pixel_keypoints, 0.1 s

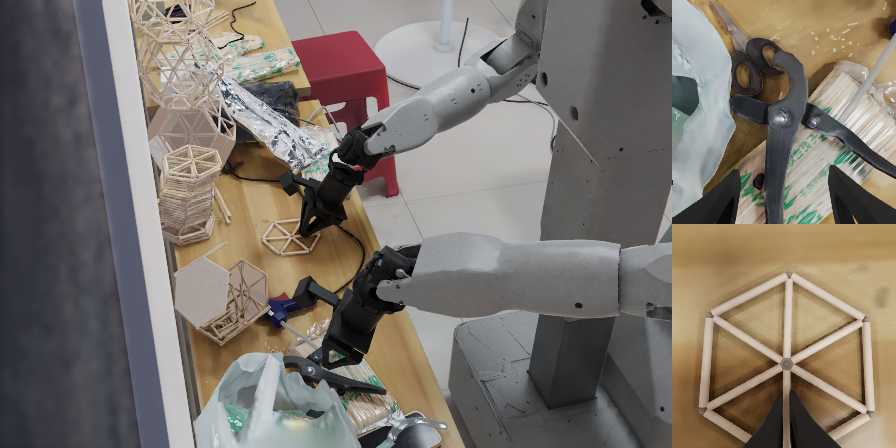R -61 14 1879, -52 73 44, -20 -60 77, 4. L -5 202 1509, -42 63 66, 26 -61 75, 54. Base. Head 0 57. Camera 1215, 0 -77 -63

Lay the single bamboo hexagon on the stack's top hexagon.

R501443501471514503468506500 L530625500503662501491715499 B500500500
